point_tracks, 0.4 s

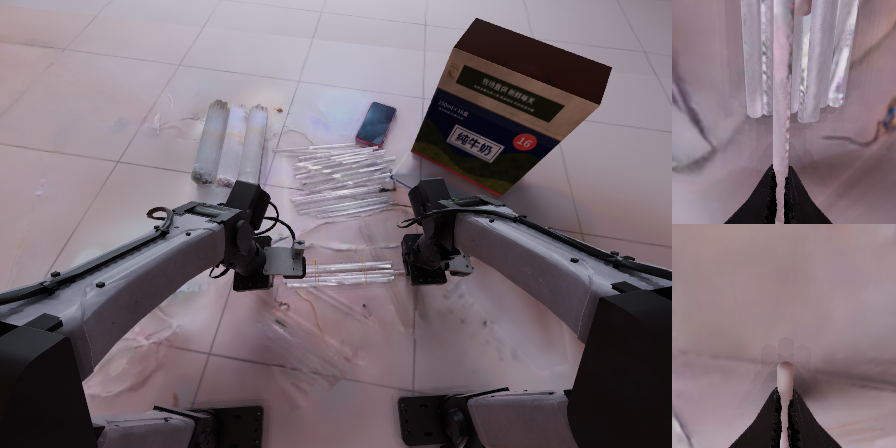R 167 105 589, -3 46 89, 5 89 -46, 6. L -148 109 573, 8 43 90, 7 90 -44, 6. Camera 590, 3 -42 -91
0: (430.3, 251.7, 0.483)
1: (410.5, 266.0, 0.595)
2: (412.6, 277.3, 0.584)
10: (245.5, 256.5, 0.465)
11: (267.0, 280.5, 0.567)
12: (267.5, 268.7, 0.579)

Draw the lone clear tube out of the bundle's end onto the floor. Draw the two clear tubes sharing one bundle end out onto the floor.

0: (439.4, 250.7, 0.470)
1: (417.4, 265.4, 0.582)
2: (419.2, 274.4, 0.573)
10: (235.6, 255.6, 0.453)
11: (259.8, 278.2, 0.557)
12: (260.3, 268.9, 0.565)
